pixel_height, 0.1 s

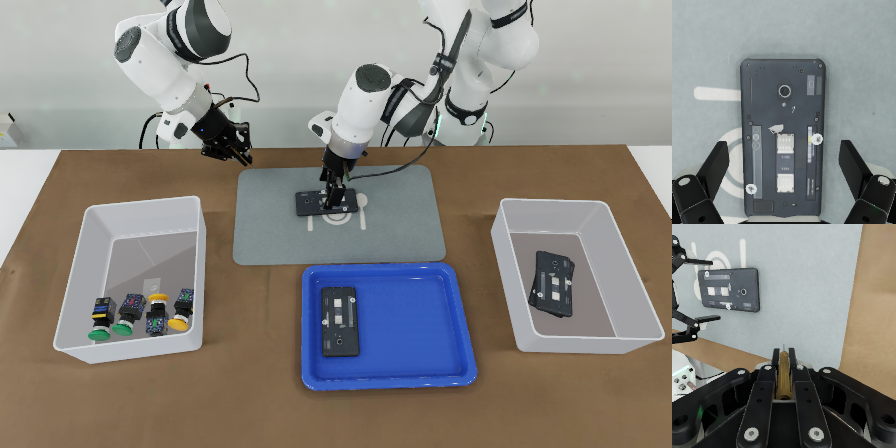R -197 737 713, 47 88 5, -88 47 -9, 11. L -11 819 675, -26 97 -3, -11 0 99, 87. Camera 853, 2 81 58, 100 -2 0

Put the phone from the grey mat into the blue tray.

R246159115500500500489 L325196031500500500501
